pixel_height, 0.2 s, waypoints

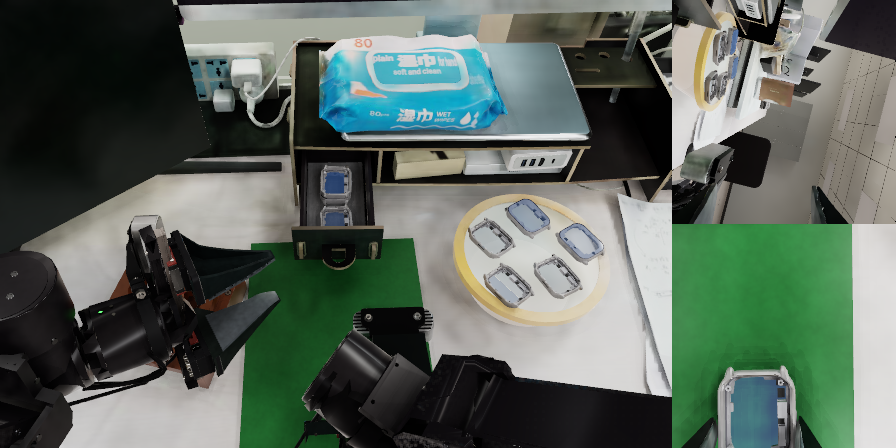R 56 581 190, -2 91 41, 100 0 4, 36. L -61 421 249, 89 10 45, -1 -97 23, 47. Camera 604, 0 80 60, 100 0 0

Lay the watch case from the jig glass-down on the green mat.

R396416021500501498489 L265288182500502500501
